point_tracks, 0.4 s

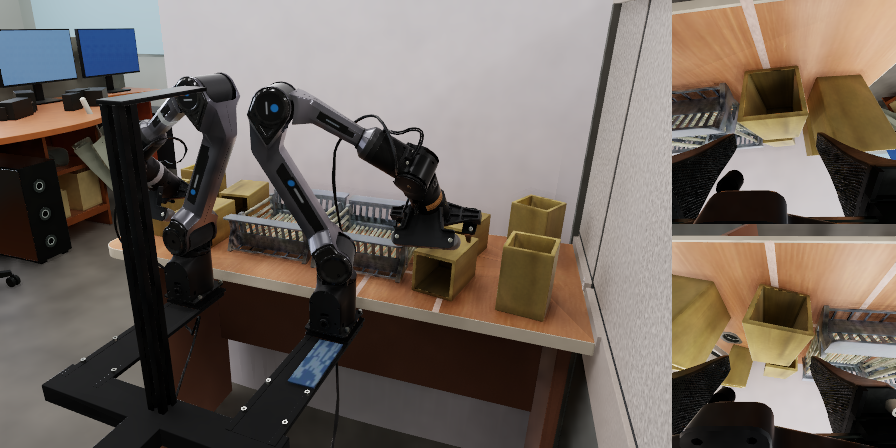R 208 20 1017, 33 51 79, -91 -6 42, 100. L -354 -53 1226, 28 37 89, -90 -22 37, 100. Camera 515, 0 -93 -36
0: (429.6, 201.3, 0.921)
1: (472.0, 236.2, 0.992)
2: (411.8, 232.3, 1.042)
10: (157.9, 179.0, 1.119)
11: (167.7, 196.6, 1.248)
12: (207.7, 206.6, 1.203)

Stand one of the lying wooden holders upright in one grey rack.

0: (423.1, 207.8, 0.915)
1: (466.2, 245.8, 0.981)
2: (408.2, 234.2, 1.040)
10: (156.0, 181.3, 1.116)
11: (165.9, 199.3, 1.245)
12: (207.3, 205.9, 1.202)
